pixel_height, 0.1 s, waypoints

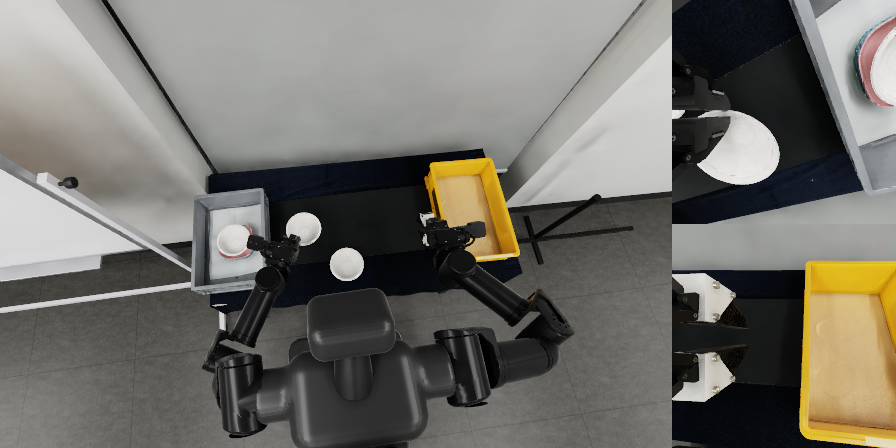R 294 1285 473, -6 88 46, 13 47 -87, 26. L -170 1328 416, 14 90 42, 27 -44 86, 8. Camera 1477, -2 94 35, 100 2 0

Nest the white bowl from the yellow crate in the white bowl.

R420225192500500500501 L288243167500498500498
